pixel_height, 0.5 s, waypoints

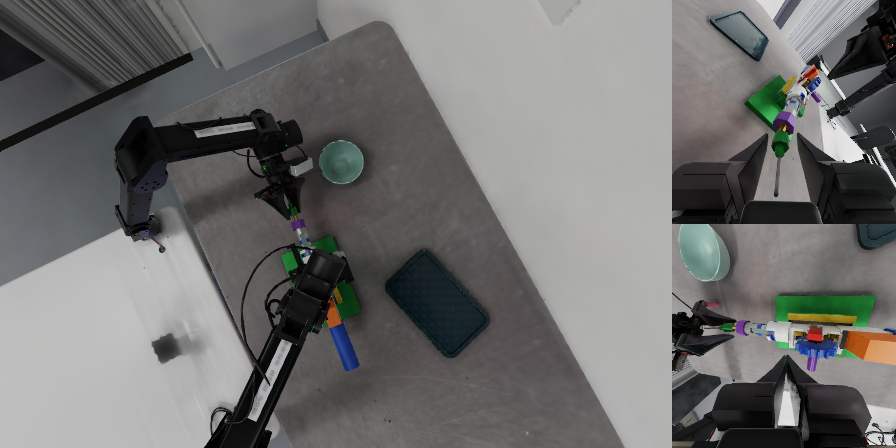R -66 759 -28, -9 97 24, 35 26 -90, 0. L -112 837 123, 33 40 -85, -52 -68 -52, 37. Camera 936, 0 99 11, 100 0 0

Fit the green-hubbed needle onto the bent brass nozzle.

R307273177500500500500 L293211099457448607501
